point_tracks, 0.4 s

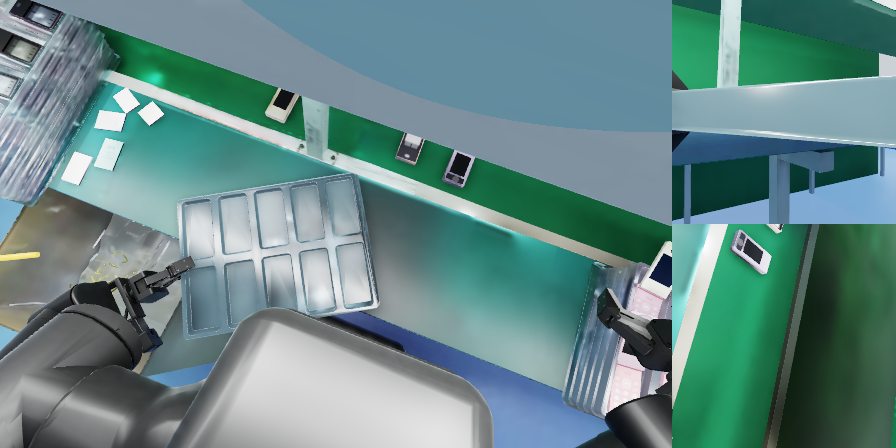R 470 104 580, 8 -65 76, 99 10 -2, 107. L -332 92 836, 86 -49 11, 0 22 98, 16. Camera 850, 0 -22 -98
0: (684.8, 361.7, 0.489)
1: (595.6, 286.2, 0.581)
2: (677.5, 294.6, 0.578)
10: (139.8, 292.4, 0.823)
11: (191.8, 265.9, 0.854)
12: (185.7, 264.1, 0.818)

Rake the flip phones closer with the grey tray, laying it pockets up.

0: (684.7, 361.6, 0.489)
1: (595.4, 286.2, 0.581)
2: (677.4, 294.6, 0.578)
10: (140.3, 291.7, 0.824)
11: (195.2, 266.1, 0.873)
12: (182.6, 262.5, 0.802)
